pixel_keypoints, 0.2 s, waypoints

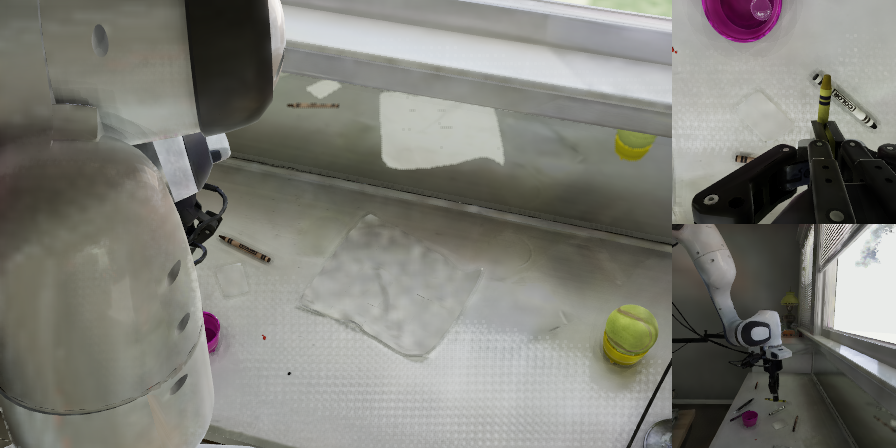R -203 30 1045, 6 59 80, -93 -26 26, 6. Camera 873, 0 -67 -74

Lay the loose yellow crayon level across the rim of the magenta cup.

R331497433356575446341574440
